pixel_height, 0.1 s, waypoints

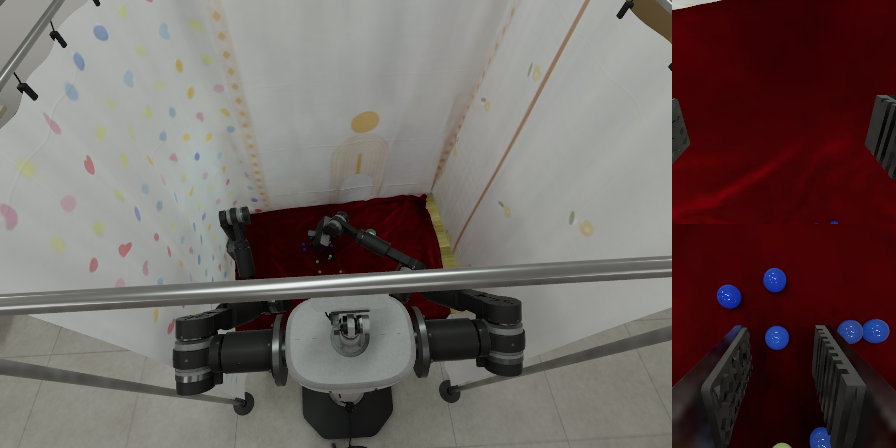R -140 1396 721, -50 87 6, 13 0 99, 29. L -433 1307 634, 0 100 1, -1 -1 100, 80. Camera 1429, -2 86 51, 100 2 0

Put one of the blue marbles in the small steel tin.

R312243019500499500499 L243251122500500500500
